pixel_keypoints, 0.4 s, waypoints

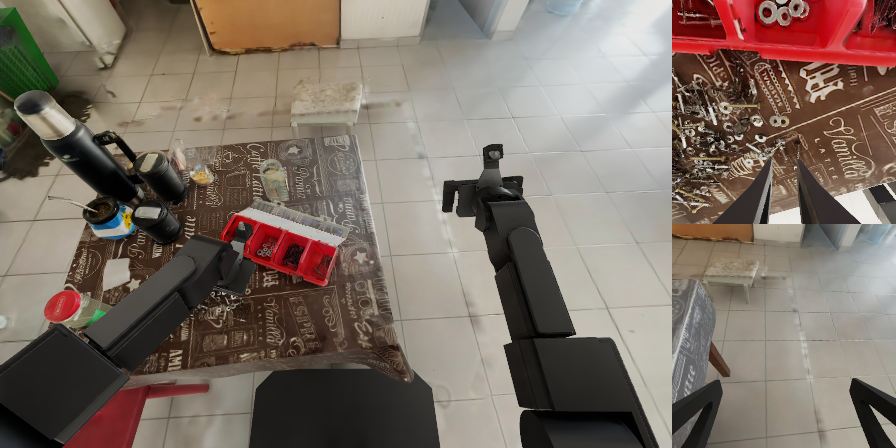R 292 -84 643, 8 -45 89, 99 -5 -12, 99. L -214 133 653, 1 48 88, 96 25 -15, 19. Base. Camera 704, 0 -50 -87

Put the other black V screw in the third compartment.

L393589548418617539400611538 B500500500
